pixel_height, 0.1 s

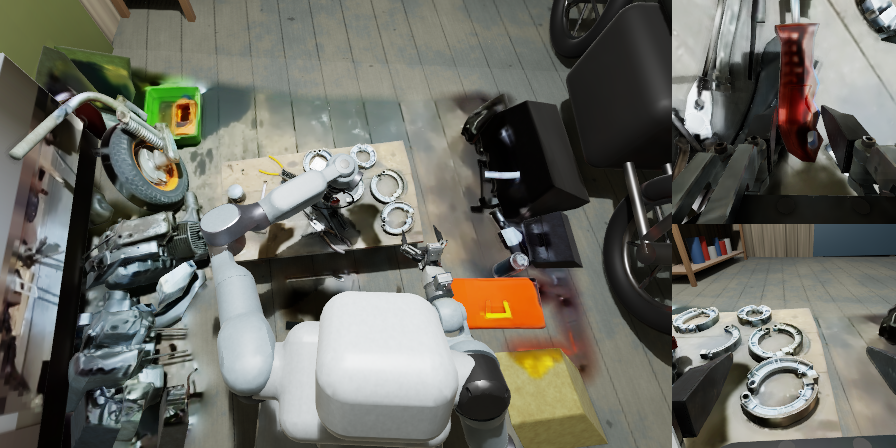R 269 1045 373, -13 24 96, 99 -1 13, 101. L -22 1142 521, -14 98 16, 52 -7 85, 35. Camera 1208, 0 94 34, 100 0 0

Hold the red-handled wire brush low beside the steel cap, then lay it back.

L338201065500500501465
